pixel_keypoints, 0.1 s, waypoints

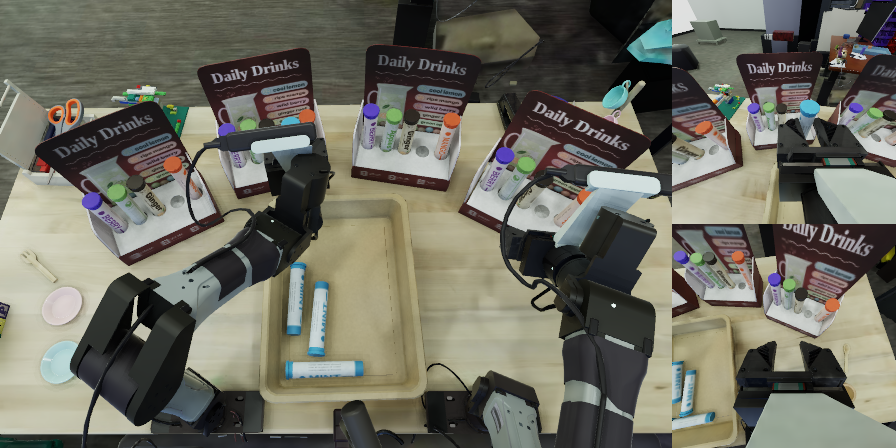R 338 20 712, 10 -33 94, 99 11 -7, 49. L -79 -159 779, -15 -75 64, 99 -14 6, 26. Camera 844, -2 -43 -90

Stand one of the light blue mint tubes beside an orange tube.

R724562502673514502717521501 L464440501466372500450376502
